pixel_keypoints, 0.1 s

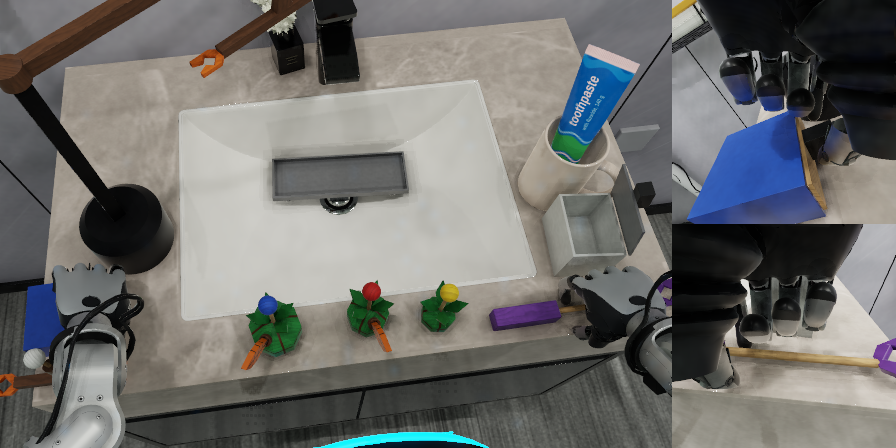R 280 109 680, -9 44 89, 14 89 -43, 27, tips -10 -77 149, -11 -119 146, 6 -80 107, 19 -83 99, 33 -86 91. L -265 94 665, -28 33 90, -15 -94 29, 34, tips -7 70 148, -9 119 145, 7 78 106, 19 80 98, 33 85 91. Camera 669, 0 -44 -90

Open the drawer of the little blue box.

R788583500726605502741668498t500499500i500501500 L266588509277596507278658508t500500500i500500500
